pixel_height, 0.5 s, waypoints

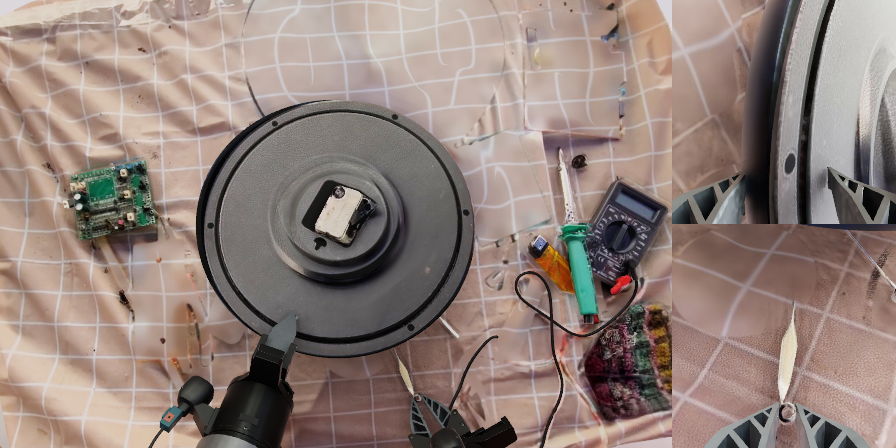R 89 720 -120, -30 76 57, 88 0 47, 7. L -55 666 -37, 25 69 68, 21 -72 66, 38. Camera 741, -1 99 13, 100 1 0

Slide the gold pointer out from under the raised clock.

R426416012499500500495 L294334075500500500472
